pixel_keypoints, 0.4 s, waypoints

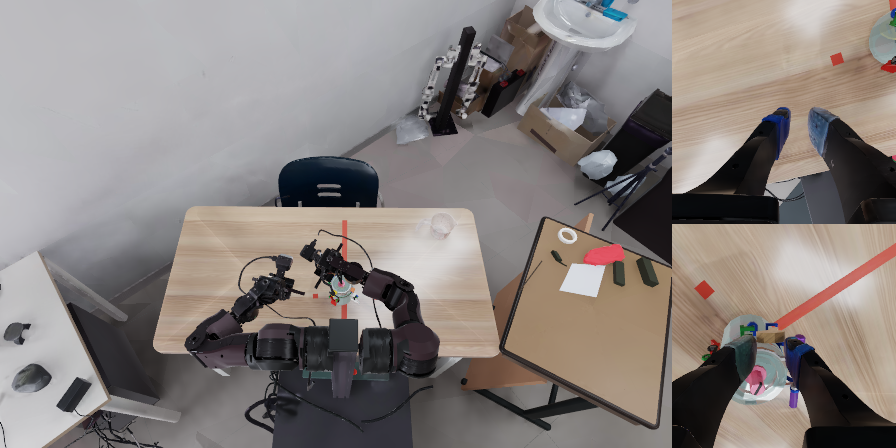R -26 151 1293, -5 22 97, 50 -84 21, 20. L -164 198 1224, 12 12 99, 96 25 -14, 13. Camera 1337, 0 -51 -86

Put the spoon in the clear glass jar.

R503561503494570502497562500 L439593500455594499444588501
